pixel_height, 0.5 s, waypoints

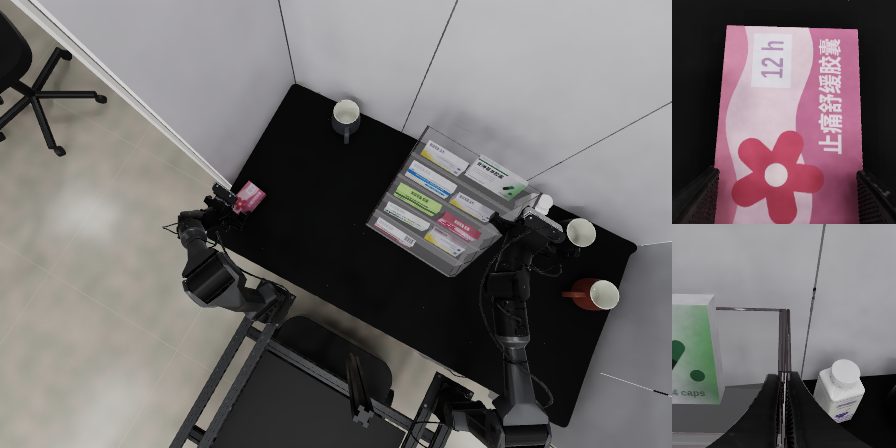R 428 751 159, 50 42 76, 84 0 -55, 2. L -304 1043 237, 31 86 41, 79 0 -61, 62. Camera 1065, 0 98 17, 100 0 0

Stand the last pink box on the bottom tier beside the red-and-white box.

R529213313500500500498 L253210058506512513483
